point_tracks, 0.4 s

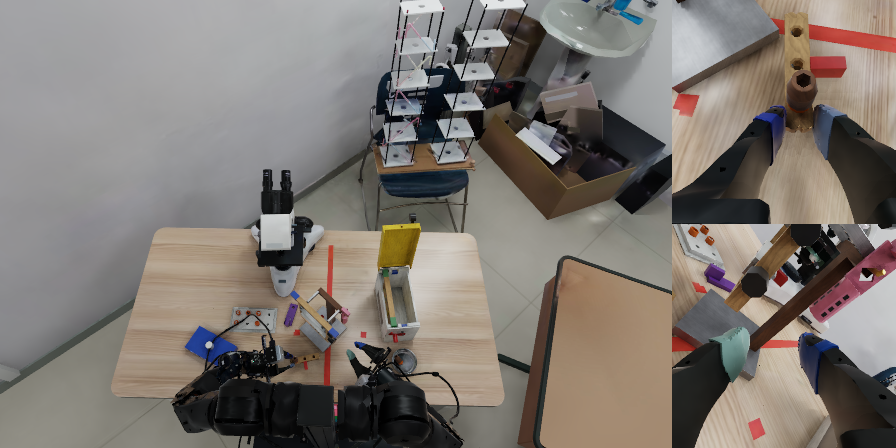R 50 366 1194, -72 -59 37, 47 -81 -36, 33. L -135 421 1246, 82 14 55, 20 84 -51, 18. Camera 1325, 1 -52 -85
0: (384.2, 378.0, 1.150)
1: (348.5, 354.7, 1.204)
2: (357.3, 342.1, 1.185)
10: (255.5, 363.2, 1.180)
11: (292.8, 367.4, 1.237)
12: (291.0, 355.0, 1.256)

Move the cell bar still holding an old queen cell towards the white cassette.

0: (384.2, 378.2, 1.150)
1: (348.5, 354.9, 1.204)
2: (357.5, 342.1, 1.185)
10: (239.0, 359.9, 1.190)
11: (275.7, 363.4, 1.252)
12: (275.2, 356.8, 1.262)
